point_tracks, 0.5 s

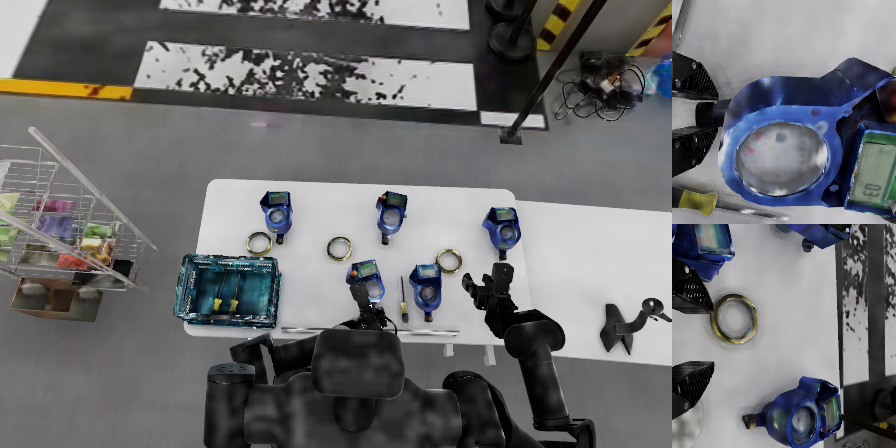R 443 171 1318, 3 -31 95, 100 7 -1, 43. L 125 302 1405, 11 4 99, 92 -38 -8, 24. Camera 1450, 2 -40 -92
0: (488.6, 296.2, 1.204)
1: (466.5, 277.5, 1.318)
2: (486.6, 278.9, 1.318)
10: (372.6, 320.5, 1.286)
11: (379.4, 311.5, 1.403)
12: (367.2, 316.2, 1.407)

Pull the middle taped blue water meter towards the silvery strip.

0: (488.6, 296.2, 1.204)
1: (466.4, 277.5, 1.318)
2: (486.5, 278.9, 1.318)
10: (369.3, 322.3, 1.284)
11: (375.7, 316.0, 1.400)
12: (369.8, 317.2, 1.403)
